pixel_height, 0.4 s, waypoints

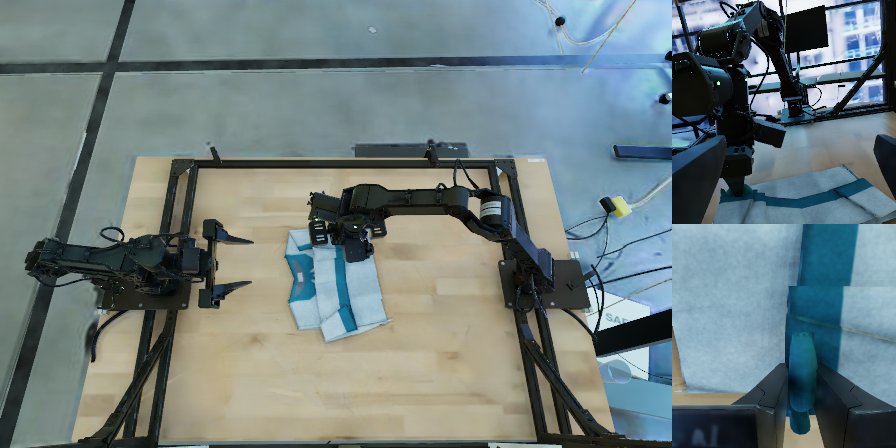R 25 991 413, -16 98 12, -97 -13 -19, 12. L -183 837 288, 100 -8 1, 2 17 -98, 80. Camera 1049, 1 91 41, 100 -1 0

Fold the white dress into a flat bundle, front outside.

R383212160453516521488 L246263212
